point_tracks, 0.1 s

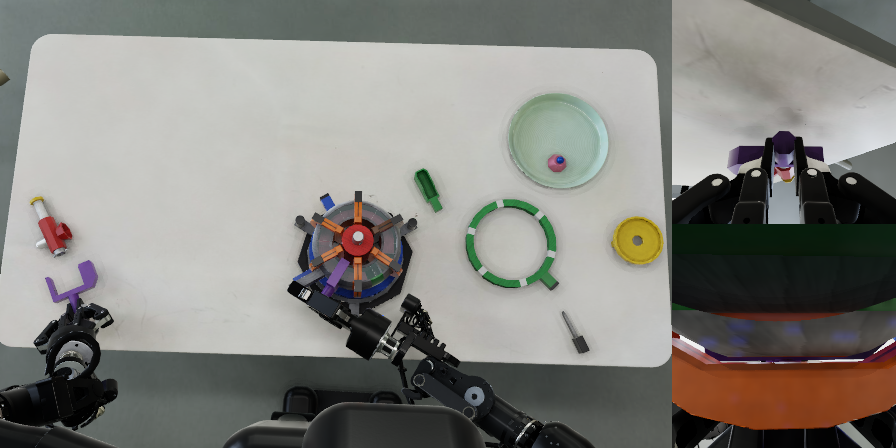R -64 110 1236, -85 -50 15, 4 22 97, 23. L -459 149 1313, -26 -40 88, -91 40 -9, 17. Camera 1358, 0 -21 -98
0: (359.0, 328.0, 1.219)
1: (296.1, 288.3, 1.216)
2: (298.4, 291.7, 1.257)
10: (72.4, 345.6, 1.208)
11: (66.2, 312.9, 1.311)
12: (85.8, 304.4, 1.315)

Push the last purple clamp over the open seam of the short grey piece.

0: (359.0, 327.9, 1.219)
1: (296.7, 289.1, 1.227)
2: (297.7, 290.7, 1.246)
10: (72.2, 343.2, 1.203)
11: (70.9, 307.4, 1.307)
12: (81.6, 302.9, 1.309)
